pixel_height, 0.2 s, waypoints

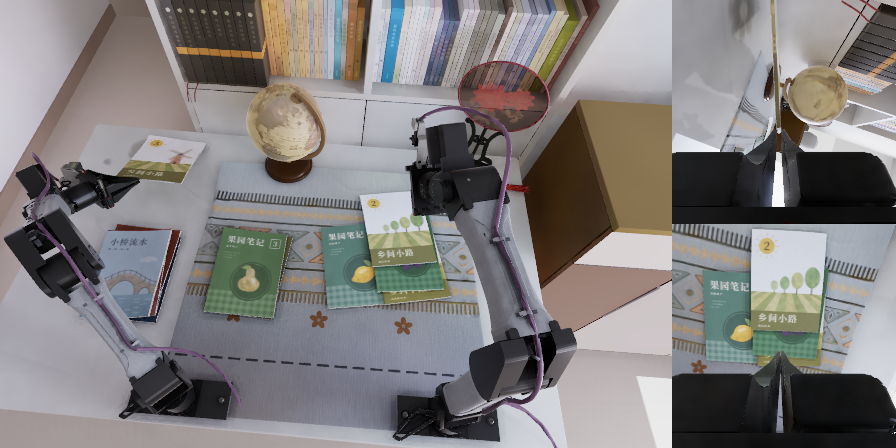R 184 705 456, -9 81 58, 99 0 16, 0. L -495 861 617, 58 29 76, 4 -94 33, 4. Camera 966, 2 87 50, 100 -2 0

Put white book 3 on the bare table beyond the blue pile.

R419204262 L129182103501500496496
